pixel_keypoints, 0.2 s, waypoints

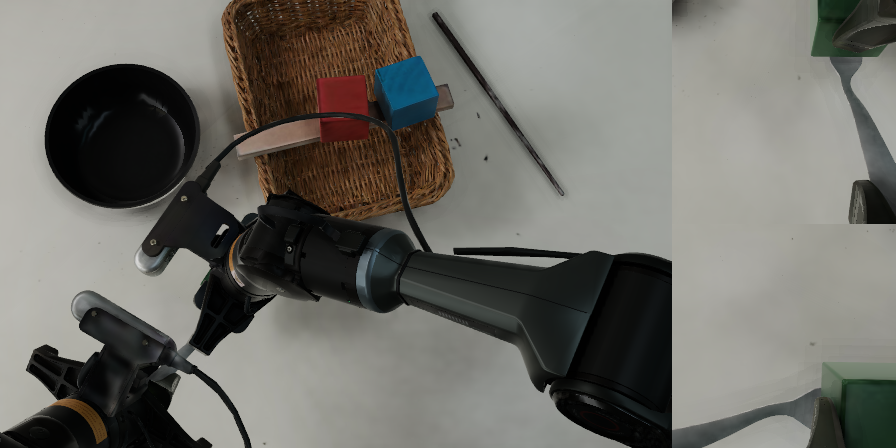R -98 52 858, -28 17 94, 51 -81 30, 49. L -158 139 785, 27 -13 95, 86 47 -18, 16. Camera 913, 0 -34 -94

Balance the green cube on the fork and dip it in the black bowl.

R424557500383617502415544498 L252804500333742502314725499
